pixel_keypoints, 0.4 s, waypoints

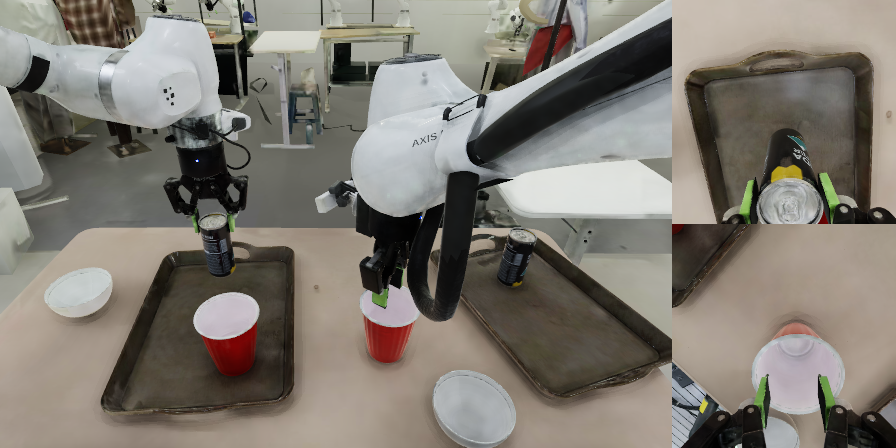R 82 103 641, 0 84 54, 58 -44 69, 47. L -223 3 747, -1 84 54, 100 -4 8, 53. Camera 576, 1 -84 -54

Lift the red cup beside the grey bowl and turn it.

R560507504542620501563582506 L369413498397500498362503500
